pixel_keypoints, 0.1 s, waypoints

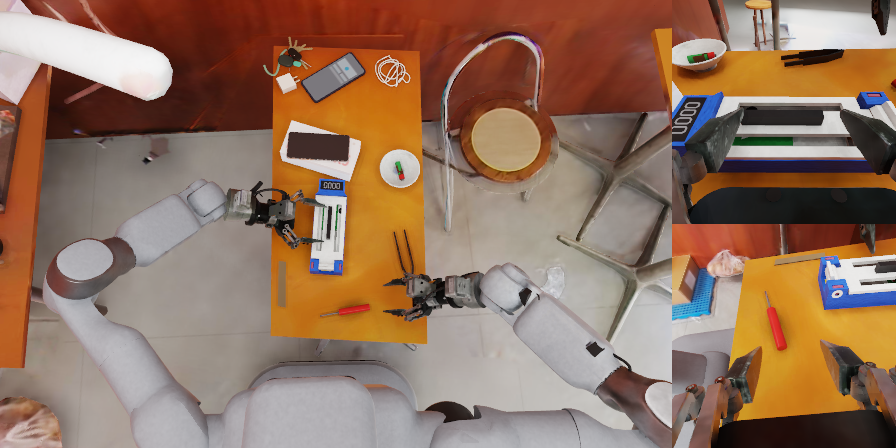R 120 176 1307, -74 16 65, 1 -97 25, 59. L -31 0 1369, 91 16 38, -7 97 -25, 87. Camera 1391, 0 -25 -97

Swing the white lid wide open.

R594605500551638499550583500 L441484509485528505489462506
